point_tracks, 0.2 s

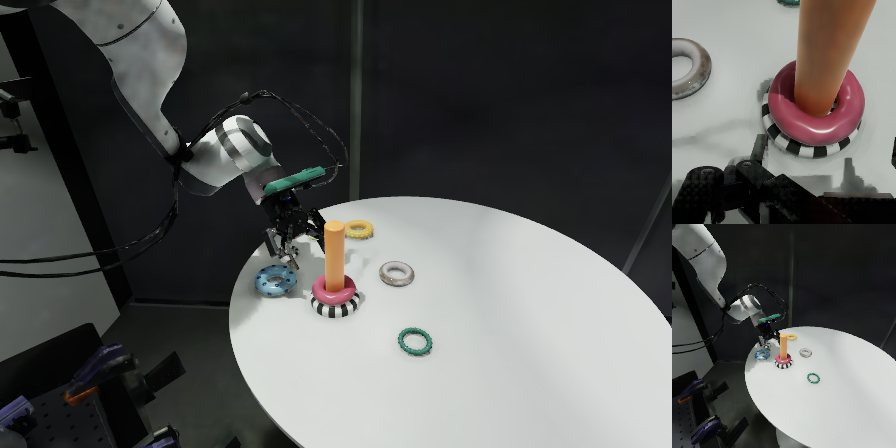R -50 82 746, 50 87 -5, -69 36 -62, 87. Camera 512, -2 -87 -49
0: (285.5, 213.8, 0.752)
1: (330.4, 251.9, 0.779)
2: (293.5, 273.4, 0.712)

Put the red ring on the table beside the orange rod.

0: (285.9, 214.7, 0.752)
1: (330.8, 252.6, 0.780)
2: (294.1, 274.4, 0.713)
